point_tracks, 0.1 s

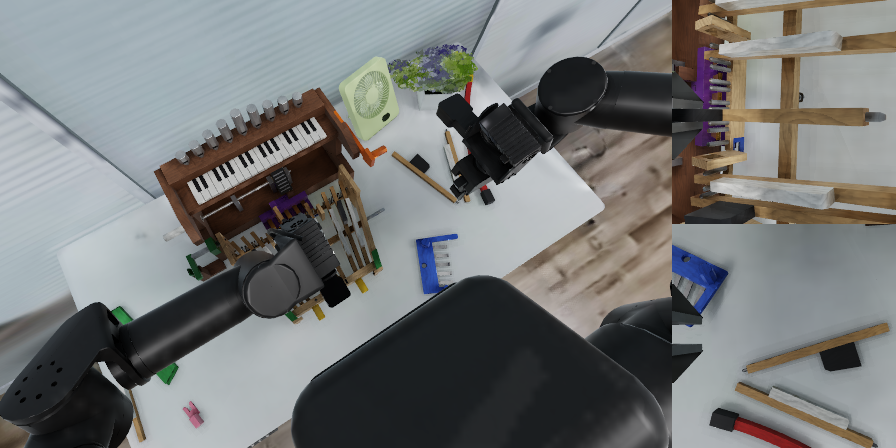R 260 -70 752, 0 31 95, 86 -49 16, 15. L -95 15 766, -27 -12 95, -83 53 -17, 9. Camera 848, 0 -31 -95
0: (484.4, 162.9, 0.638)
1: (455.3, 194.2, 0.749)
2: (468.9, 186.1, 0.755)
10: (301.3, 240.4, 0.651)
11: (284.9, 234.6, 0.763)
12: (296.8, 227.3, 0.768)

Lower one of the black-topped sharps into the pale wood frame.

0: (484.4, 163.0, 0.638)
1: (455.4, 194.2, 0.749)
2: (468.8, 186.2, 0.755)
10: (301.2, 241.5, 0.654)
11: (286.6, 234.4, 0.767)
12: (294.7, 229.3, 0.770)
